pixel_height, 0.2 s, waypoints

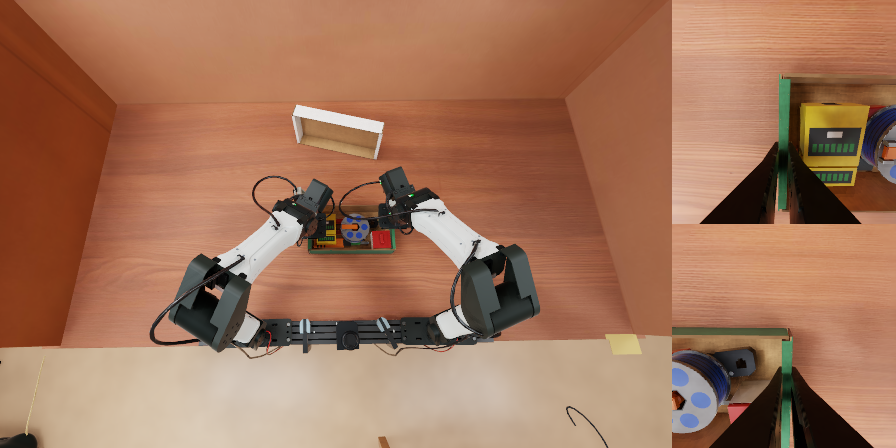R 162 829 274, 0 98 20, 100 0 0, 9. L -79 827 243, 0 98 20, 100 0 0, 9. Camera 878, 0 95 30, 100 0 0

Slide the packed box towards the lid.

R391205053500499502491 L310214060502501498491
